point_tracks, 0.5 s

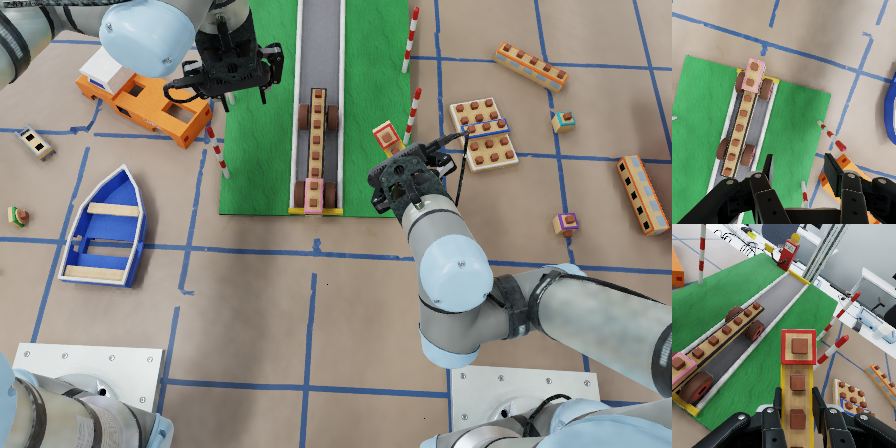R 107 -102 823, -10 -53 84, 84 -50 -22, 31. L -142 -191 782, 1 39 92, -97 23 -9, 55. Camera 900, 1 -39 -92
0: (419.3, 197.3, 0.722)
1: (388.3, 169.7, 0.829)
2: (415.8, 153.1, 0.817)
10: (228.7, 45.2, 0.671)
11: (220.3, 105.6, 0.778)
12: (268.2, 95.5, 0.785)

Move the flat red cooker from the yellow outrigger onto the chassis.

0: (401.2, 195.7, 0.731)
1: (379.4, 157.4, 0.827)
2: (389.8, 150.7, 0.822)
10: (239.8, 42.1, 0.649)
11: (238.3, 105.4, 0.759)
12: (286.2, 90.6, 0.760)
